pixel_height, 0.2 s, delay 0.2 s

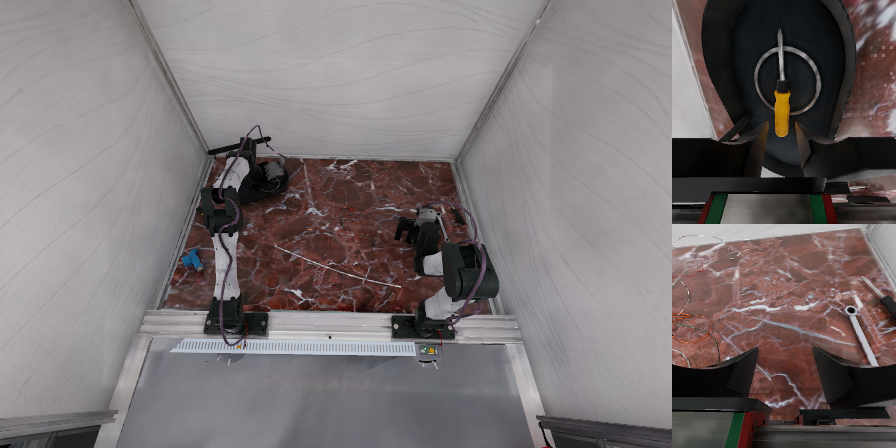R 306 919 549, 2 36 93, 100 4 -4, 89. L -319 931 765, 14 91 38, 28 33 -90, 41. Camera 960, 2 85 52, 100 -2 0

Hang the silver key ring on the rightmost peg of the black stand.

R411227041 L258184025501500498482
